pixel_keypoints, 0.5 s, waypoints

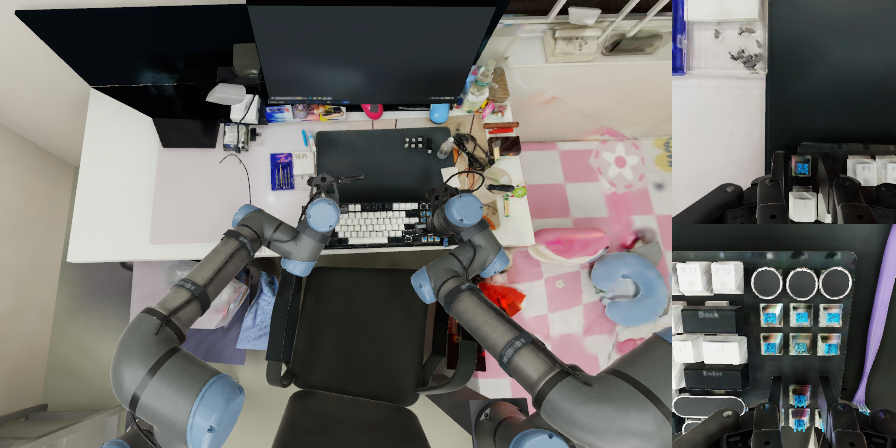R 288 20 1146, 0 17 99, 100 -3 1, 27. L -31 -48 1157, -1 -9 100, 100 -3 1, 25. Camera 1156, 0 -24 -97

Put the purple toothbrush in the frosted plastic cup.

R613479473595494475608495475 L487476461497472465478473465
